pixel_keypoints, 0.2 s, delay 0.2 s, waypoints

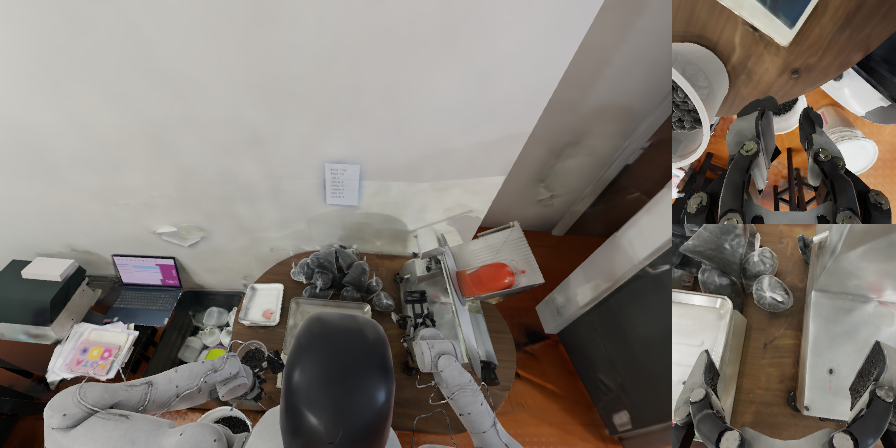R 258 308 1010, -5 -18 98, 100 -4 5, 120. L -259 569 996, 16 60 78, 54 61 -58, 18. Camera 1214, 2 -69 -72

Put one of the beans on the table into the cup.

L412747518428764513424744519
